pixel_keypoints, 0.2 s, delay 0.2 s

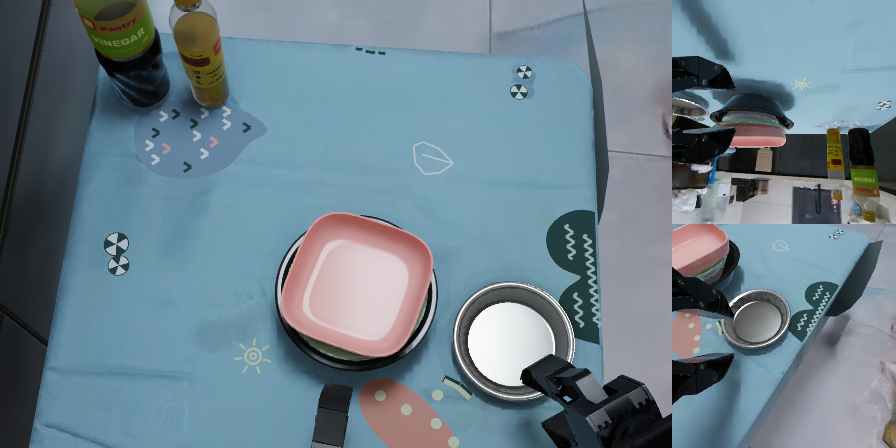R 192 159 848, -21 -5 98, 42 90 14, 15. L 0 170 859, 17 -72 67, 6 -67 -74, 14. Camera 924, 0 -36 -93

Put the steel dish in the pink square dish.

R792824505717739504733795505 L476904500501757498499790502
